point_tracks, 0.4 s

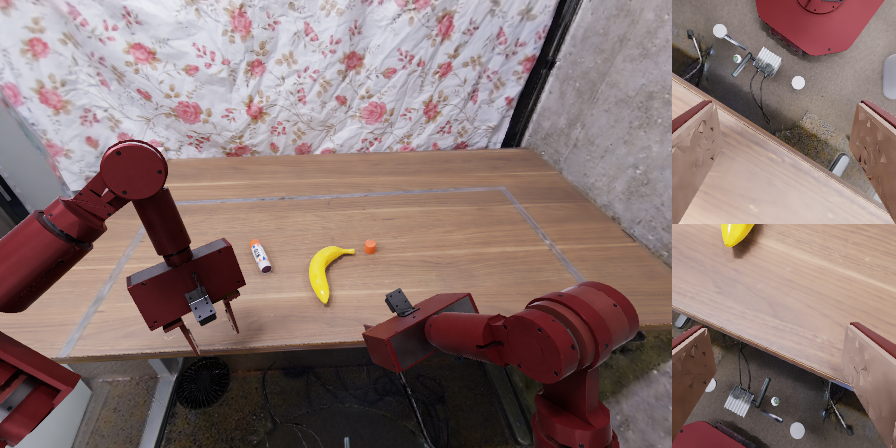R 85 166 535, -31 22 93, 87 -32 37, 57. L -196 179 517, 21 90 38, -81 38 -45, 57. Base. Camera 553, 0 -77 -64
0: (427.8, 329.1, 0.424)
1: (367.3, 333.2, 0.521)
2: (404.9, 313.4, 0.549)
10: (185.9, 272.1, 0.472)
11: (190.4, 347.8, 0.500)
12: (237.0, 322.6, 0.534)
base: (0.000, 0.000, 0.000)

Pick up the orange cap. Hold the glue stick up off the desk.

0: (427.8, 329.2, 0.424)
1: (367.5, 333.2, 0.521)
2: (404.9, 313.5, 0.549)
10: (185.9, 272.0, 0.472)
11: (190.7, 347.6, 0.500)
12: (236.8, 322.8, 0.534)
base: (0.018, 0.007, -0.011)
